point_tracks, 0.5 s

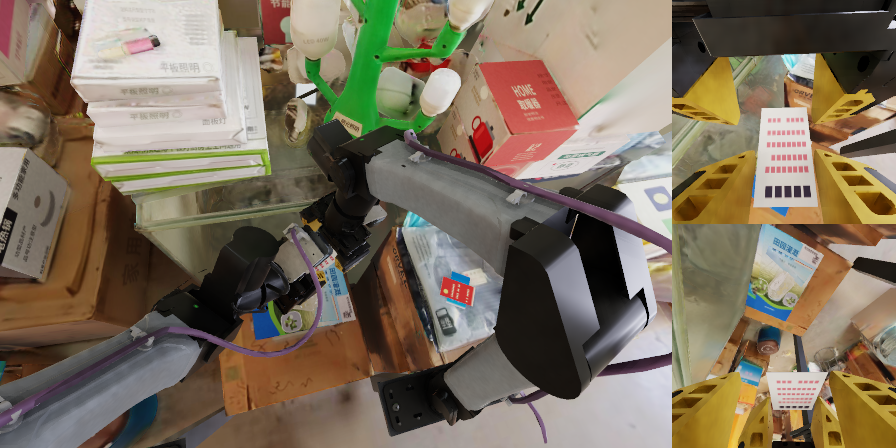R -16 38 591, -29 52 80, 62 74 -25, 70. L -47 69 571, 55 -17 82, 61 75 -26, 45. Camera 615, 12 -40 -91
0: (348.9, 208.2, 0.494)
1: (312.4, 226.6, 0.602)
2: (342.7, 264.2, 0.579)
10: (258.1, 285.4, 0.473)
11: (320.3, 277.7, 0.563)
12: (298.5, 249.0, 0.579)

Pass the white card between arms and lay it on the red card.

0: (351.4, 212.9, 0.493)
1: (315.5, 230.7, 0.601)
2: (345.3, 268.1, 0.578)
10: (258.0, 285.6, 0.473)
11: (319.7, 277.2, 0.563)
12: (298.9, 249.8, 0.579)
